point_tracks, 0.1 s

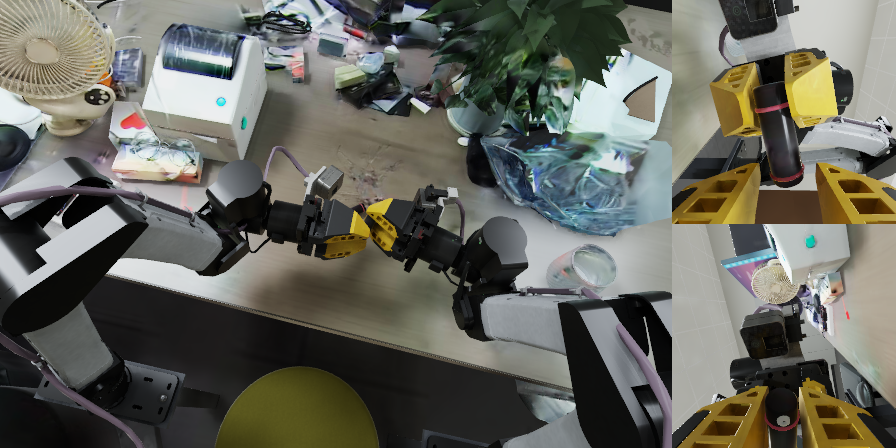R 58 -12 614, -89 -44 16, -15 58 80, 17. L 35 19 588, 98 21 -2, 8 -44 -89, 33. Camera 698, 7 -43 -90
0: (446.5, 251.1, 0.595)
1: (376.7, 208.7, 0.599)
2: (371.3, 223.3, 0.629)
10: (280.0, 220.2, 0.590)
11: (361.9, 229.5, 0.565)
12: (357.2, 244.4, 0.612)

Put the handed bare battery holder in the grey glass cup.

0: (453.5, 254.3, 0.593)
1: (382.8, 213.4, 0.600)
2: (378.3, 224.9, 0.624)
10: (275.0, 217.7, 0.592)
11: (356.4, 226.9, 0.566)
12: (351.9, 242.3, 0.615)
